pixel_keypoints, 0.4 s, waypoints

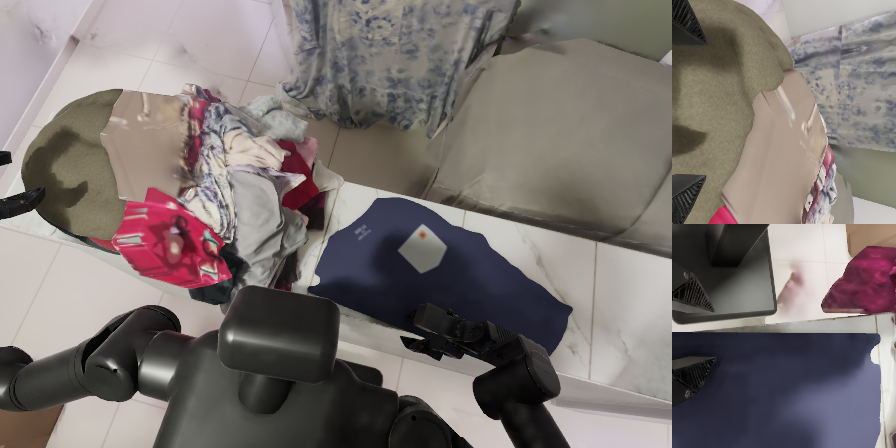R 171 246 1014, -47 12 87, 36 -88 32, 40. L -576 -100 836, 55 -39 74, 75 62 -22, 103. Camera 1060, 0 -34 -94

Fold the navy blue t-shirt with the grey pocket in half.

R608665500572663507575651494
